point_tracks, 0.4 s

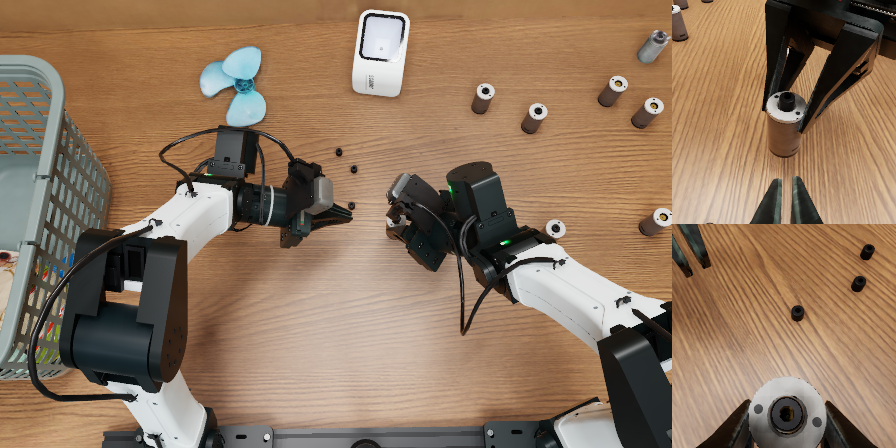R 97 -1 871, -58 -13 80, 54 -80 26, 30. L 11 -11 847, 94 12 32, 1 92 -39, 3. Camera 902, -4 -33 -94
0: (458.7, 234.6, 0.774)
1: (391.2, 236.7, 0.864)
2: (407.7, 210.7, 0.877)
10: (264.6, 206.0, 0.809)
11: (343.7, 223.7, 0.843)
12: (343.4, 209.6, 0.852)

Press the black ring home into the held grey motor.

0: (452.4, 239.3, 0.796)
1: (387.6, 240.7, 0.885)
2: (398.6, 220.4, 0.896)
10: (282.6, 205.5, 0.820)
11: (359.9, 224.6, 0.853)
12: (360.1, 211.3, 0.860)
